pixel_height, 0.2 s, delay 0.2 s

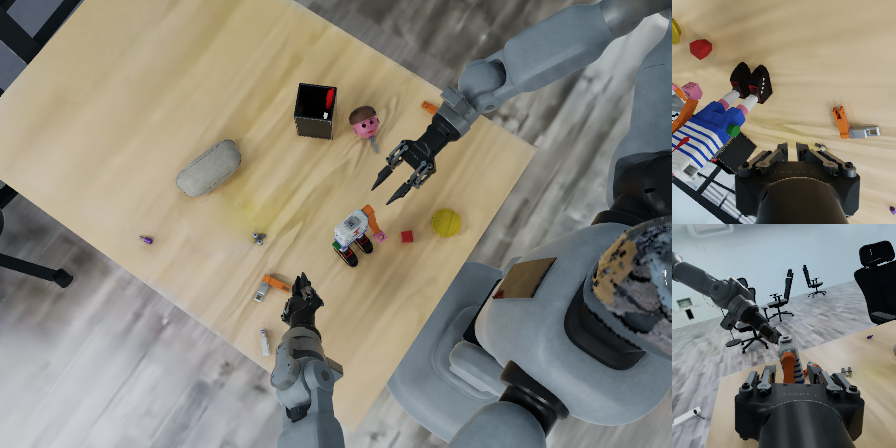R 79 1138 325, -69 25 -68, -63 25 73, 43. L -91 1238 166, -7 68 73, -73 46 -50, 13. Camera 1356, -1 97 22, 100 1 0

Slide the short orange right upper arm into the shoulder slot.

R383194218500500500501 L297285090481473509499
